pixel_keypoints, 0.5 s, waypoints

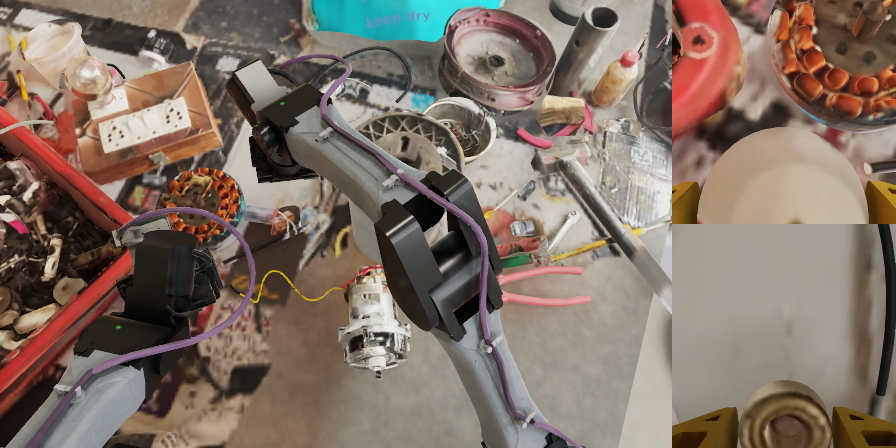R -79 -91 857, -9 10 99, 99 -12 11, 37. L -230 67 759, -23 -26 94, 93 -33 13, 68. Camera 784, -2 -44 -90

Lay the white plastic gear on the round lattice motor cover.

R463324429442343439469338439 L338589411382528422327545432
